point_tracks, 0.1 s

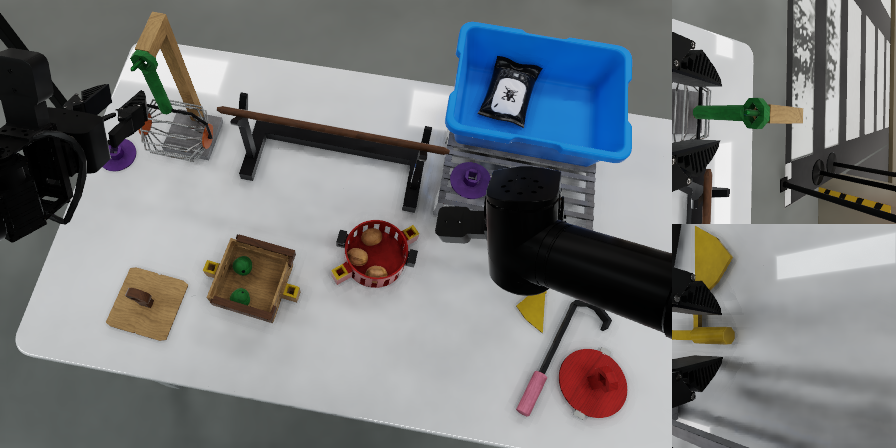R 329 69 916, 35 37 86, 19 -93 32, 38. L -296 -178 750, 18 -60 78, 98 19 -8, 46. Camera 896, 0 -39 -92
0: (527.1, 240.6, 0.812)
1: (528.9, 281.5, 0.906)
2: (531.4, 248.8, 0.925)
10: (74.0, 136.2, 0.656)
11: (145.1, 99.6, 0.747)
12: (99.9, 91.6, 0.753)

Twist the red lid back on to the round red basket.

0: (528.9, 228.7, 0.773)
1: (530.4, 272.6, 0.867)
2: (533.0, 238.4, 0.886)
10: (74.0, 135.9, 0.656)
11: (145.0, 99.4, 0.747)
12: (100.0, 91.3, 0.753)
